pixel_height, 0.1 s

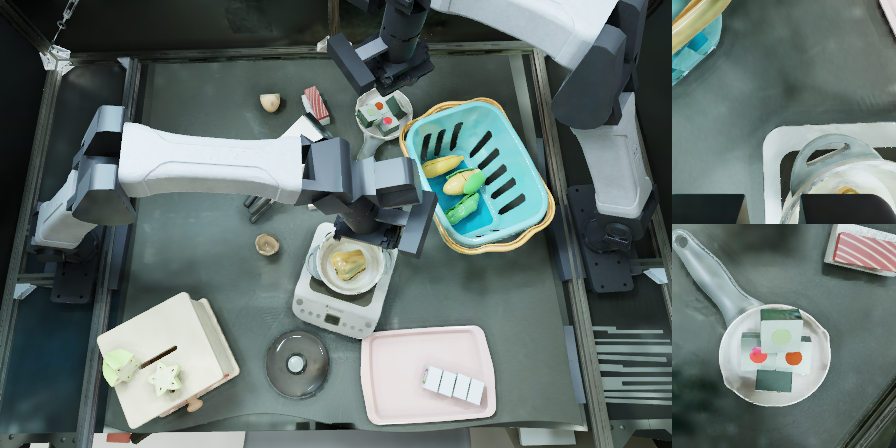R 116 631 469, -7 100 3, -53 -6 84, 46. L 32 692 190, 35 93 -12, -35 1 -94, 4. Camera 768, -1 96 28, 100 1 0

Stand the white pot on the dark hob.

R406071137500500500501 L360233075500501499496
